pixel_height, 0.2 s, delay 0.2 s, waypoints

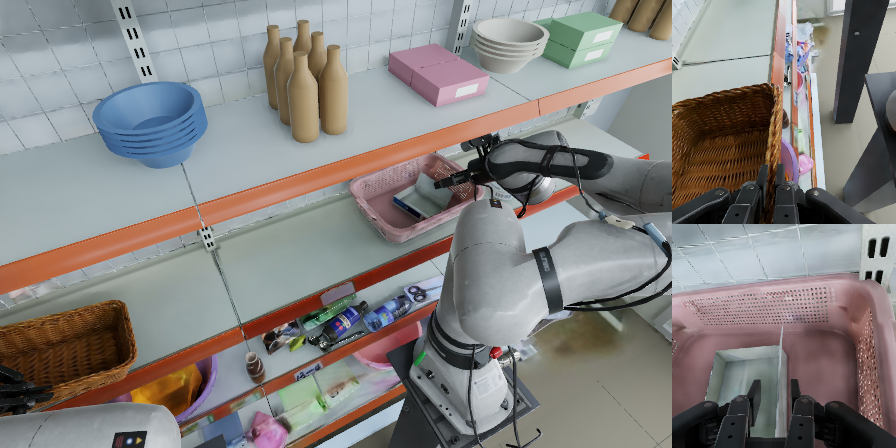R 319 758 891, -61 69 40, 73 27 63, 30. L -519 699 250, 54 73 42, 46 16 -87, 11. Camera 839, 0 72 69, 100 0 0

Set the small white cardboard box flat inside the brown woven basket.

R438186071501500501500 L043395140501499500489
